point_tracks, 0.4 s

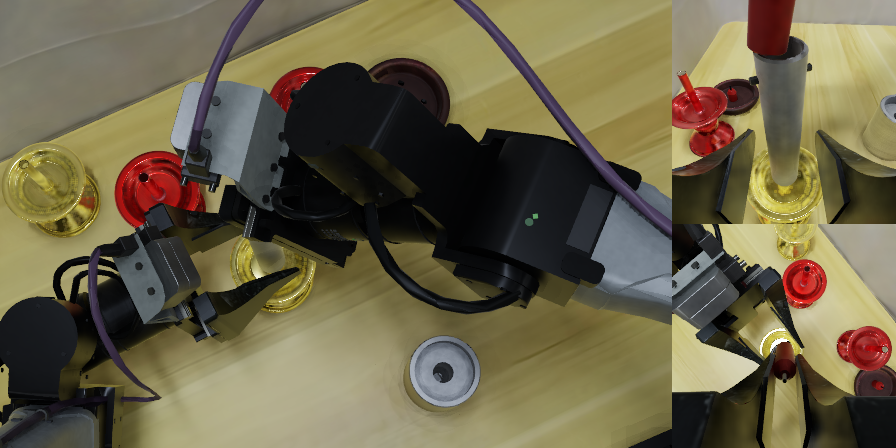R -55 -11 731, -76 -3 65, 23 -95 22, 16. L -55 18 848, 88 -47 5, 46 86 -22, 49. Camera 958, 0 -23 -97
0: (392.6, 213.0, 0.653)
1: (253.7, 232.6, 0.727)
2: (265.8, 185.3, 0.735)
10: (141.1, 314.1, 0.842)
11: (289.1, 282.5, 0.841)
12: (251.6, 210.6, 0.856)

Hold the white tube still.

0: (367.0, 209.2, 0.654)
1: (255.6, 230.3, 0.745)
2: (262.4, 203.9, 0.749)
10: (140.4, 316.1, 0.843)
11: (288.4, 284.7, 0.841)
12: (250.8, 212.5, 0.857)
